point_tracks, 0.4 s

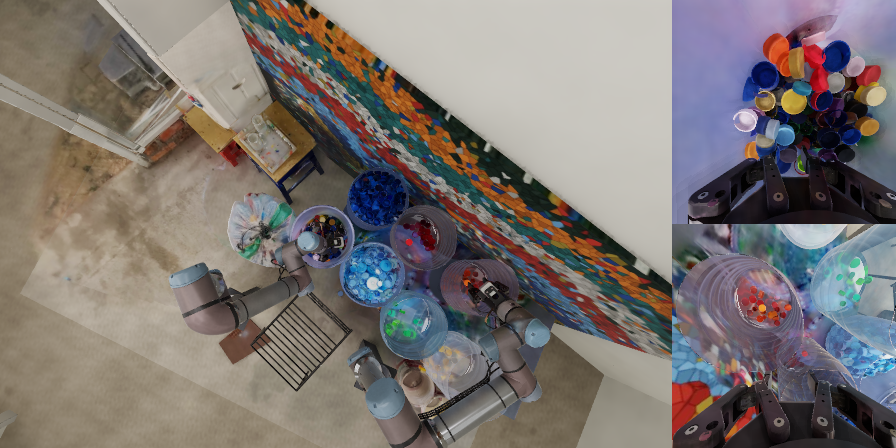R 553 232 1195, -16 -33 93, -96 25 -7, 59. L -21 122 1474, 30 19 94, 33 -94 8, 40. Camera 1569, 0 -9 -100
0: (496.7, 300.3, 1.084)
1: (486.3, 280.3, 1.198)
2: (467.5, 285.7, 1.193)
10: (323.2, 246.3, 1.362)
11: (333.6, 243.3, 1.477)
12: (329.5, 255.2, 1.472)

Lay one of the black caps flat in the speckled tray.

0: (489.3, 297.9, 1.087)
1: (477.7, 277.0, 1.200)
2: (459.8, 283.9, 1.193)
10: (325.6, 246.6, 1.375)
11: (335.8, 243.6, 1.490)
12: (331.7, 255.3, 1.485)
